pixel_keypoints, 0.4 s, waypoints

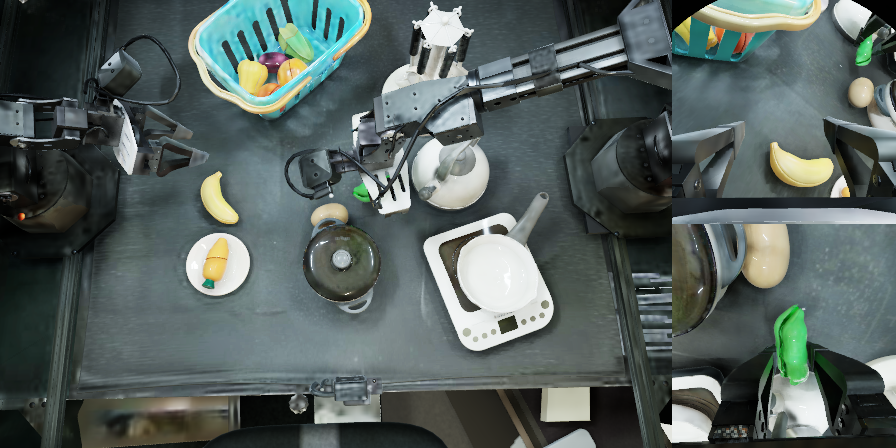R 70 -58 793, 0 28 96, -23 -93 28, 27. L -216 -119 764, 80 0 60, 48 60 -64, 62. Camera 792, -1 -28 -96

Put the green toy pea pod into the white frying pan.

R552403475547467480541435477 L272369500
